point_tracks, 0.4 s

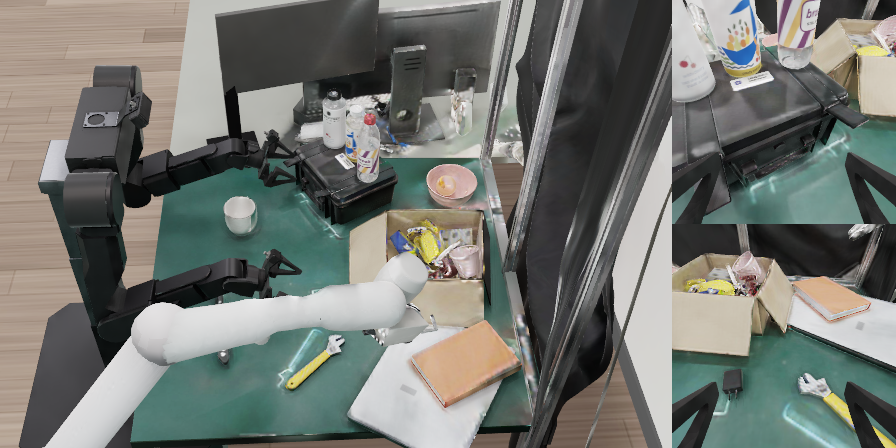R -95 156 2065, 93 20 30, 7 71 -70, 99. L -127 -163 2391, 92 22 32, 7 71 -70, 99. Camera 1769, 0 -69 -72
0: (250.9, 278.4, 2.030)
1: (296.8, 269.1, 2.107)
2: (298.7, 305.9, 2.024)
10: (251.4, 156.9, 2.353)
11: (292.2, 181.2, 2.350)
12: (290.8, 153.5, 2.433)

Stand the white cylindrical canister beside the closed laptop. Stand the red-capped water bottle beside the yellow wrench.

10: (258.7, 141.4, 2.348)
11: (300.7, 164.5, 2.354)
12: (295.4, 137.6, 2.436)
